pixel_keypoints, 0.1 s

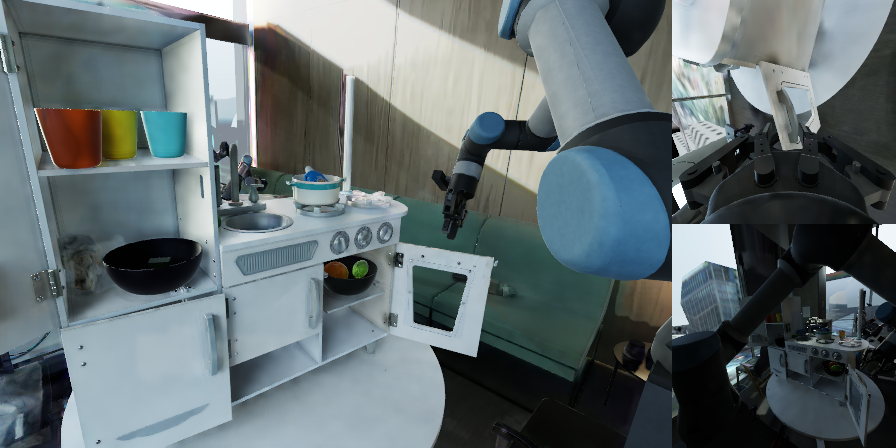R 311 18 988, -34 93 -17, 54 34 77, 42. Camera 692, 3 -96 -29

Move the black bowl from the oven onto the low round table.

R636443437609497470620508440
